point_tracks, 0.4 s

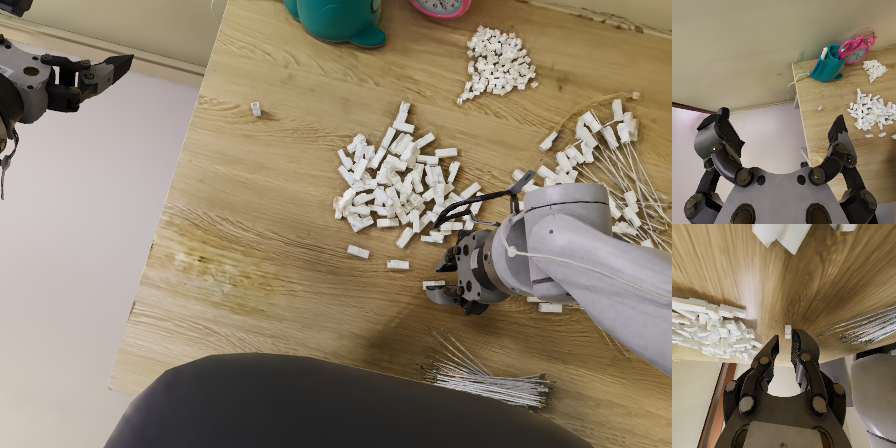R 128 65 1019, -34 19 92, 7 98 -17, 16. L -253 -180 813, 30 -63 71, 92 38 -4, 121. Camera 1041, 0 -18 -98
0: (498.2, 264.3, 0.908)
1: (444.0, 263.8, 1.022)
2: (446.8, 294.7, 1.016)
10: (-9.1, 100.1, 0.727)
11: (134.2, 59.8, 0.810)
12: (-2.6, 3.7, 0.816)

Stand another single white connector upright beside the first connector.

0: (495.3, 266.7, 0.923)
1: (442.2, 267.8, 1.036)
2: (444.9, 295.9, 1.030)
10: (-9.1, 100.1, 0.727)
11: (134.2, 59.9, 0.810)
12: (-2.6, 3.6, 0.816)
